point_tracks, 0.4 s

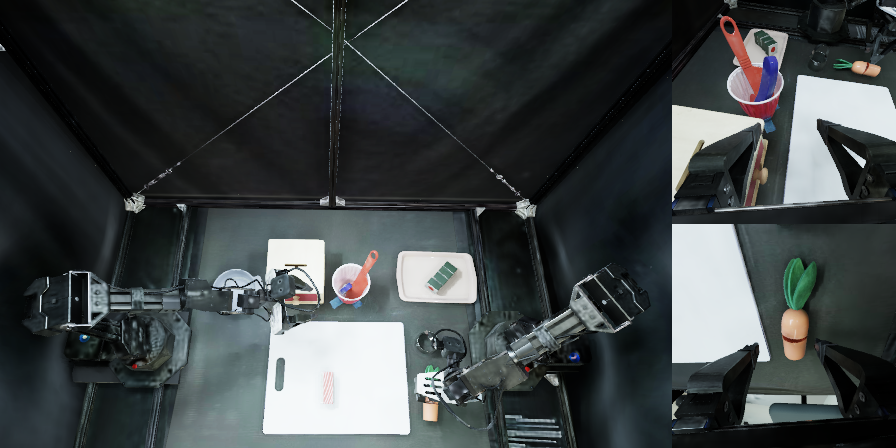R 234 418 1104, -18 44 88, 98 18 11, 60. L -61 193 1111, 85 11 52, 18 86 -47, 60. Camera 1244, 2 -42 -91
0: (452.2, 390.0, 0.999)
1: (416.4, 393.7, 1.100)
2: (448.0, 398.2, 1.109)
10: (265.4, 301.7, 1.048)
11: (313.5, 318.6, 1.092)
12: (308.5, 287.6, 1.130)

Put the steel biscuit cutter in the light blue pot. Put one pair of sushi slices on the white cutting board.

0: (462.3, 357.2, 0.990)
1: (425.2, 364.0, 1.091)
2: (456.7, 373.5, 1.094)
10: (285.5, 316.3, 0.974)
11: (334.2, 332.8, 1.027)
12: (327.6, 298.8, 1.061)
